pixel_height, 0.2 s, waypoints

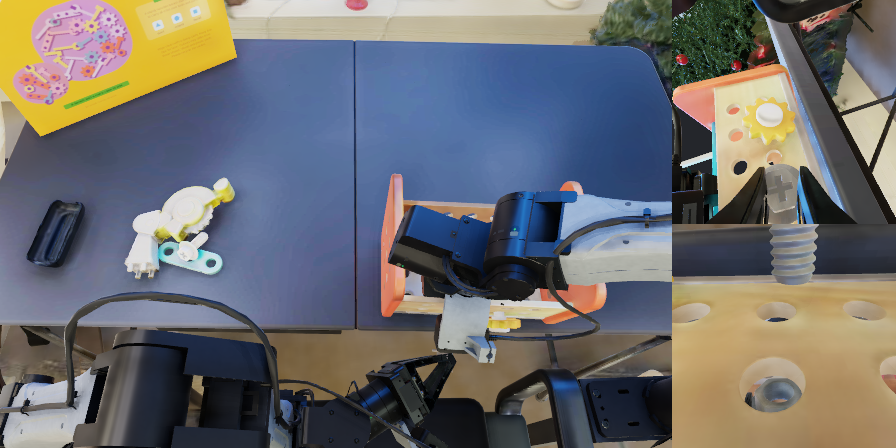R 164 598 253, 2 92 38, -100 1 4, 32. L 149 639 137, 85 8 52, -22 95 21, 20. Camera 670, 1 88 48, 100 -1 0

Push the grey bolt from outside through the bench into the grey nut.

R451271072500500500490 L444361031500500500480
